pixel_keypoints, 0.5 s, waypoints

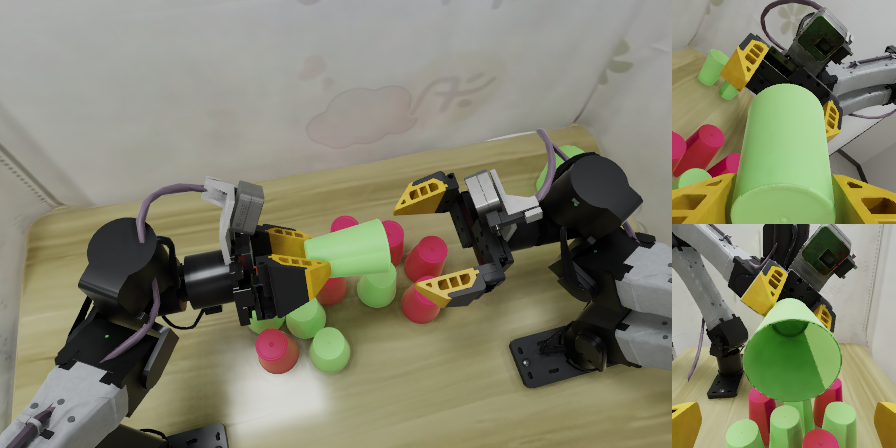R 89 24 528, -98 19 -12, -22 -88 41, 87. L -22 38 507, 97 -18 14, 20 39 -90, 45. Camera 713, 0 -38 -92

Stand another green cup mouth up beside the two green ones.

R679496485593597481564460481 L365583493483572502475536485
